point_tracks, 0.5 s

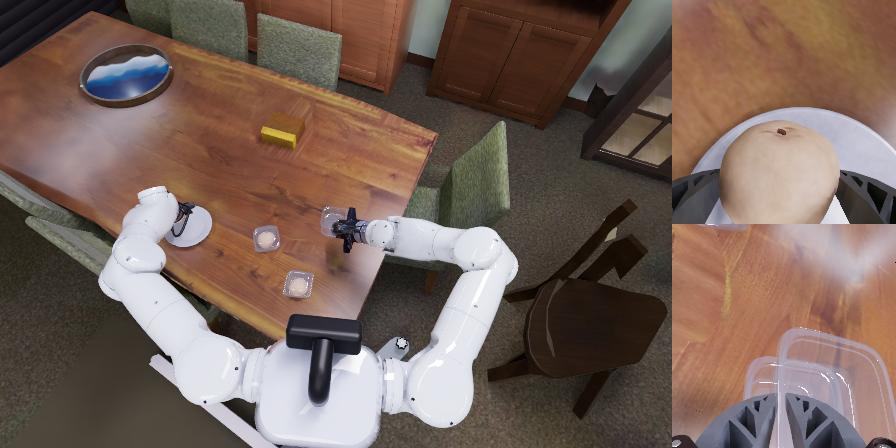R -8 16 1294, -59 -5 81, 14 -99 4, 3. L -571 -35 1342, -22 4 97, 91 -36 22, 55. Camera 1208, 1 -51 -86
0: (355.6, 230.9, 1.197)
1: (333.3, 231.9, 1.293)
2: (334.2, 225.3, 1.294)
10: (170.0, 211.7, 1.225)
11: (187.5, 210.6, 1.350)
12: (166.7, 217.9, 1.334)

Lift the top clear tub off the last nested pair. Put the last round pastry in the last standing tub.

0: (356.2, 230.1, 1.193)
1: (333.3, 231.3, 1.288)
2: (334.2, 225.6, 1.290)
10: (170.0, 210.5, 1.215)
11: (188.1, 209.8, 1.340)
12: (167.2, 216.5, 1.325)
